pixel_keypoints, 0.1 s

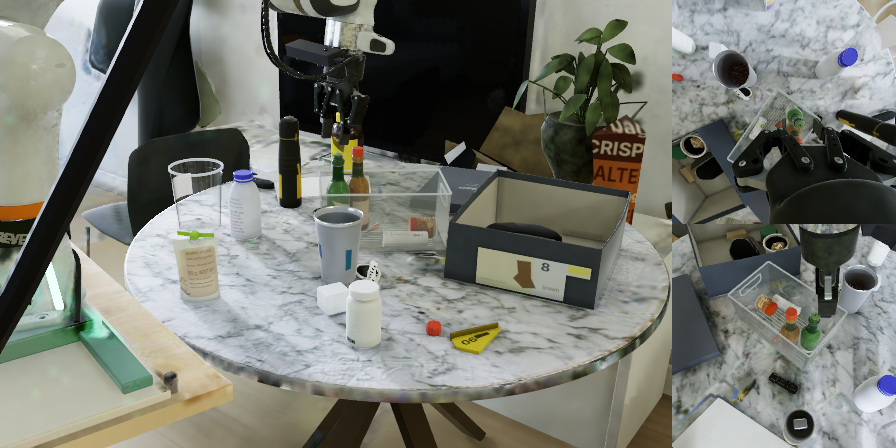R -2 -169 1425, -13 94 31, -61 -32 73, 52. Camera 596, 0 -93 -38

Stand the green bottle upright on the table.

R510277508514376505491363508
